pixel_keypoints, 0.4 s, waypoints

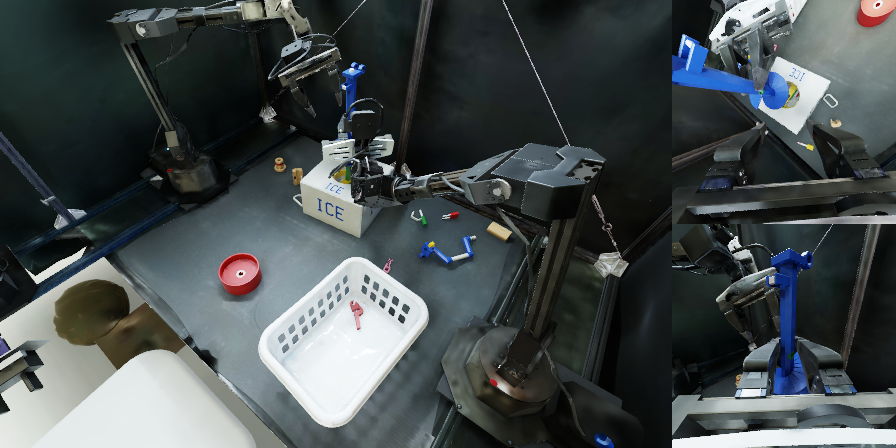R 33 -243 742, -12 -86 49, 99 -10 8, 20. L -24 -286 789, 37 88 31, -92 28 28, 61. Camera 654, 0 -68 -73

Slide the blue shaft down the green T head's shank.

R523409513511350513519349511 L471250500476335500505316500
